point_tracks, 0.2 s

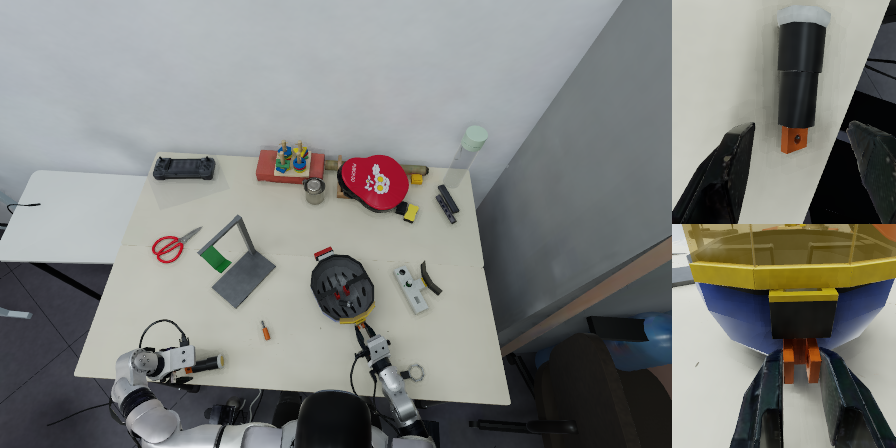R 69 287 992, -44 -71 55, 90 -38 24, 19. L -389 375 932, 36 38 85, 24 85 -48, 56. Camera 1061, 2 -49 -87
0: (382.6, 365.9, 0.926)
1: (354.4, 329.4, 0.988)
2: (366.6, 323.2, 0.997)
10: (151.6, 364.4, 0.830)
11: (188.9, 381.5, 0.914)
12: (187.8, 351.6, 0.950)

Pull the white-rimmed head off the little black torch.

0: (382.6, 365.9, 0.926)
1: (356.0, 328.5, 0.989)
2: (365.0, 324.0, 0.996)
10: (158.7, 363.7, 0.849)
11: (194.0, 381.1, 0.933)
12: (193.1, 351.8, 0.969)
